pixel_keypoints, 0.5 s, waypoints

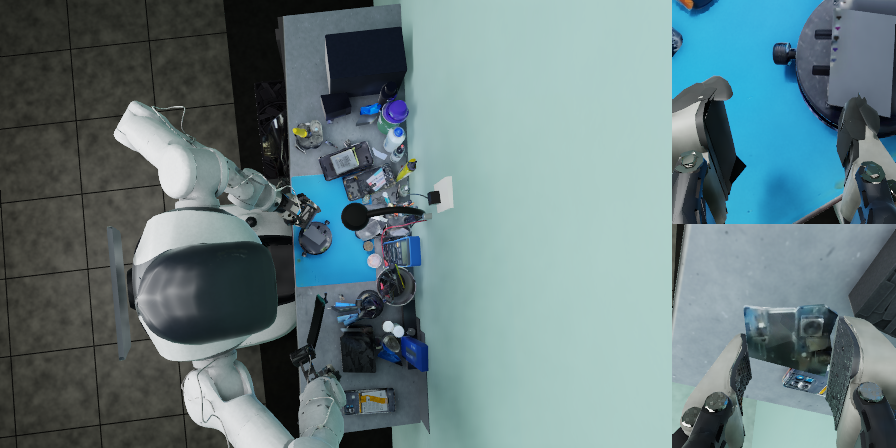R -36 462 1383, -3 8 100, 88 -48 6, 44. L -79 -23 1440, 69 31 66, -50 86 13, 55. Camera 1510, 2 -8 -100

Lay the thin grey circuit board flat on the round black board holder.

R493682459484675463501667462 L422412535453447514461410511
